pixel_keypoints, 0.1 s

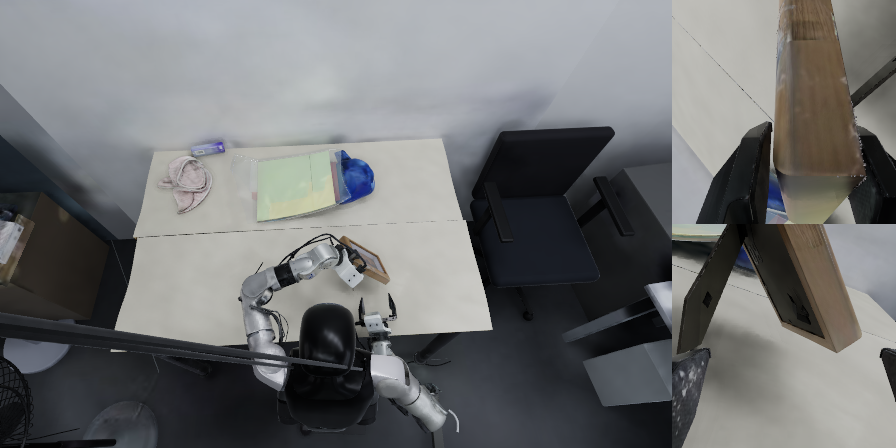R 123 233 1141, -5 -87 50, 94 -21 -28, 80. L 57 109 1107, 53 12 84, -66 69 32, 28. Camera 1192, 0 -49 -87

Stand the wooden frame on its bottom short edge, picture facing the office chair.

R544672499523617503557609498 L501551492517553494523547501
